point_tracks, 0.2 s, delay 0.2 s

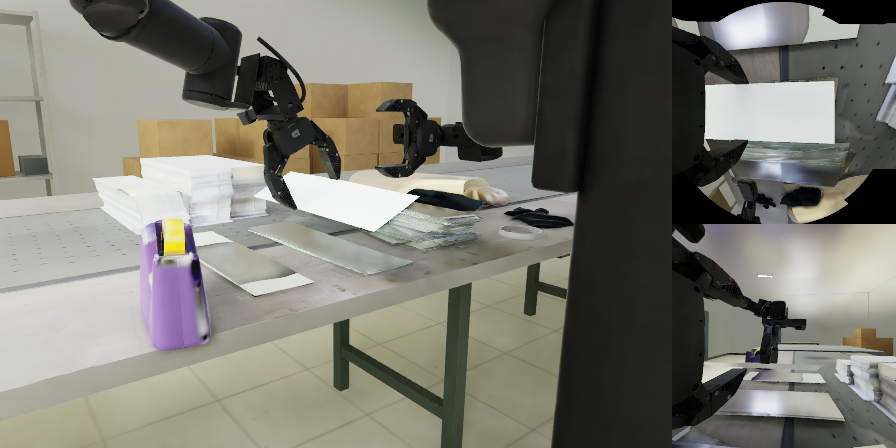R 72 -159 976, -81 13 -58, 0 98 22, 108. L -36 -47 937, 36 82 44, 73 -54 42, 101. Camera 254, 0 -98 -22
0: (416.4, 140.8, 1.046)
1: (373.2, 109.2, 0.962)
2: (372.1, 175.4, 0.990)
10: (291.6, 141.7, 0.884)
11: (340.1, 182.7, 0.963)
12: (292.3, 216.2, 0.911)

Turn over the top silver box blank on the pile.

0: (381.8, 150.3, 0.996)
1: (333.3, 117.9, 0.912)
2: (333.4, 187.4, 0.940)
10: (243.9, 139.7, 0.852)
11: (308.4, 143.7, 0.931)
12: (284.4, 197.1, 0.920)
